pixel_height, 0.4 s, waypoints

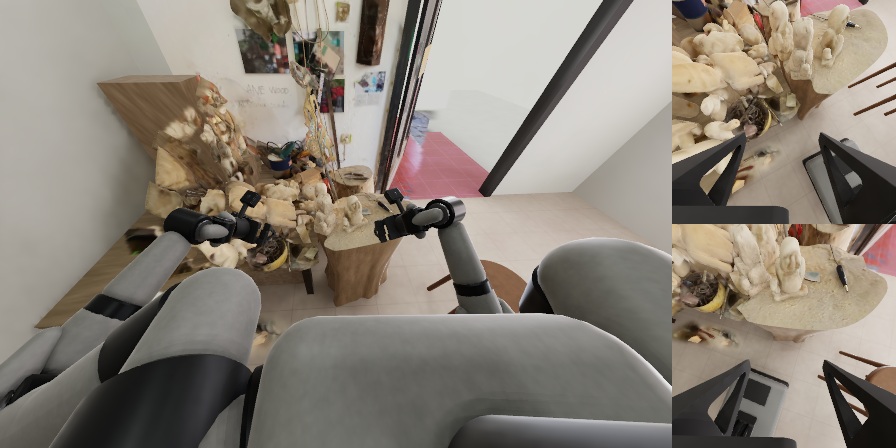R 174 461 426, -21 81 55, 94 0 35, 89. L -246 460 423, 27 74 61, 91 1 -41, 89. Base. Camera 709, 0 72 70, 100 0 0

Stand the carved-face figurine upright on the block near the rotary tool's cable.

R388229248500500500500 L262229249 B518493504
